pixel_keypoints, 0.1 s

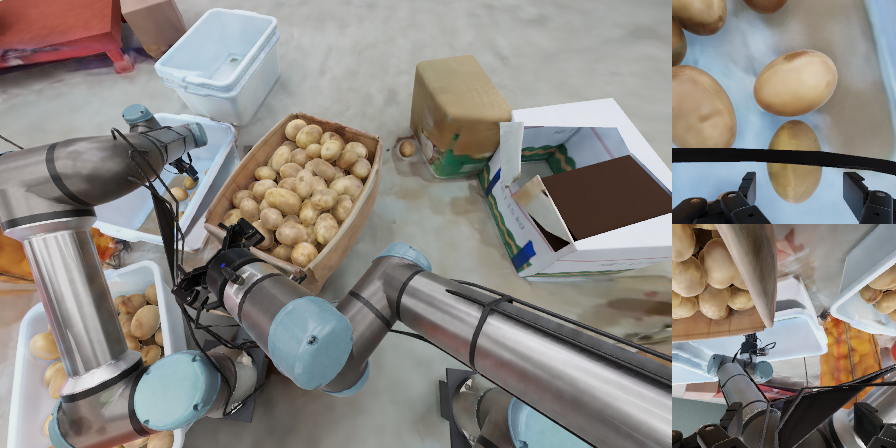R -230 40 463, -70 -25 67, -59 74 -34, 88. L -601 -199 1095, 4 45 89, -86 -43 26, 73. Camera 933, -4 -44 -90

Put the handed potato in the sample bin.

R399573500 L321368404331396416351411411
